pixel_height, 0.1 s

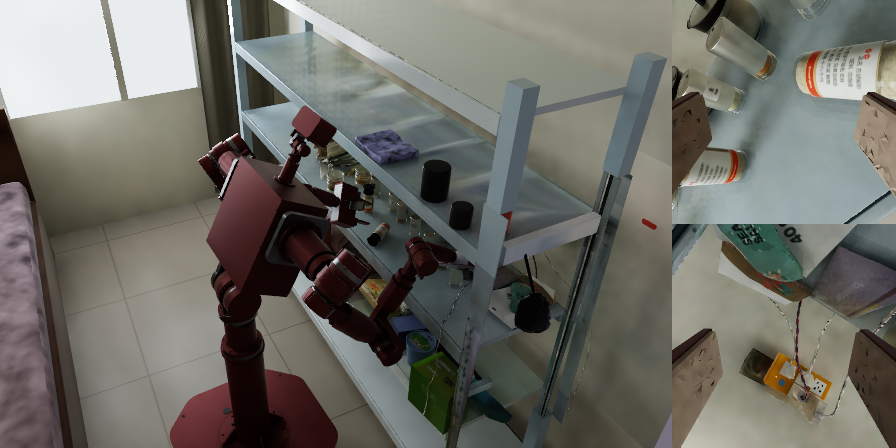R 453 1120 1407, 82 49 30, -54 49 69, 58. L 108 1156 1756, 76 55 35, -12 64 -76, 65. Base. Camera 1245, 0 56 83, 100 0 0

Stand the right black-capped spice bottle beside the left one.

R485267125500500500501 L368217087466478485499 B500500500
